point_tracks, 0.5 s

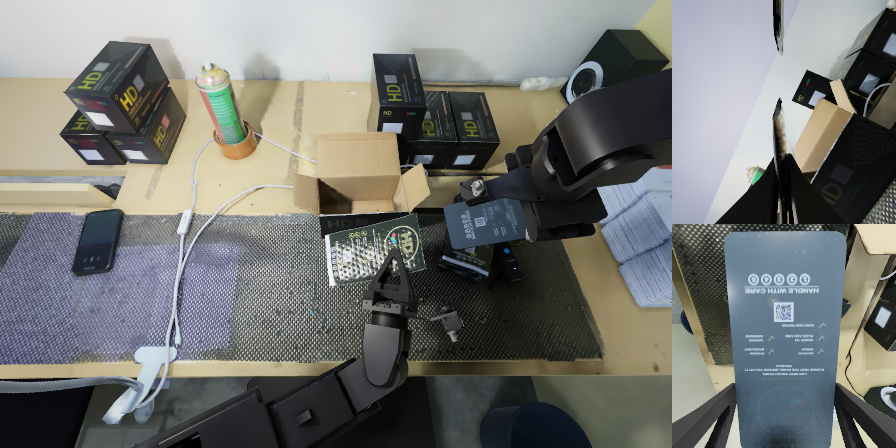R 266 -19 417, 19 34 92, -7 -93 36, 73. L 97 53 488, 14 -95 26, 42 30 86, 6. Base. Camera 624, 2 -48 -88
0: (574.0, 165.5, 0.306)
1: (537.2, 242.0, 0.400)
2: (517.3, 181.3, 0.434)
10: (388.3, 333.4, 0.457)
11: (397.4, 257.9, 0.499)
12: (393.6, 254.7, 0.477)
base: (0.000, 0.000, 0.000)

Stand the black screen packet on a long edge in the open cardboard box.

0: (567.8, 173.2, 0.309)
1: (529.0, 233.5, 0.410)
2: (517.3, 199.5, 0.429)
10: (388.3, 333.4, 0.457)
11: (397.0, 257.5, 0.497)
12: (394.0, 255.0, 0.480)
